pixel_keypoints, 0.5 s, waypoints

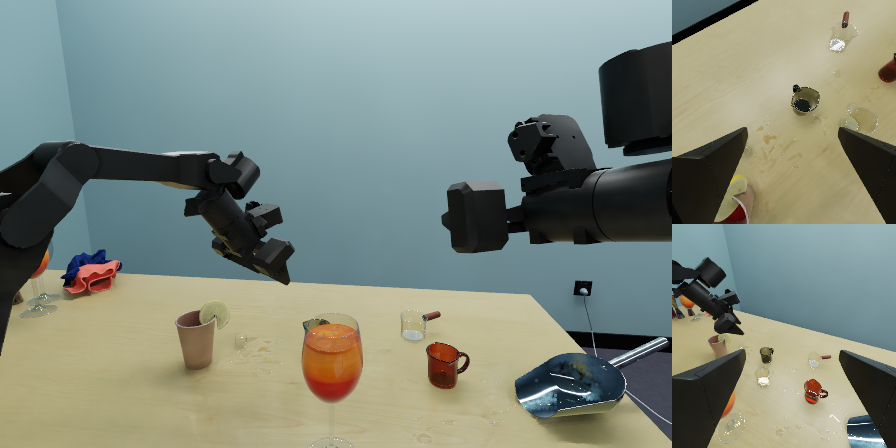R 167 -7 415, -35 4 94, 93 -7 35, 86. L -124 94 685, 41 72 57, 71 15 -69, 86. Camera 413, 0 -98 -20

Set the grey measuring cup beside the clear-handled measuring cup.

R748478500609495502678486498 L437588591484665555458632574
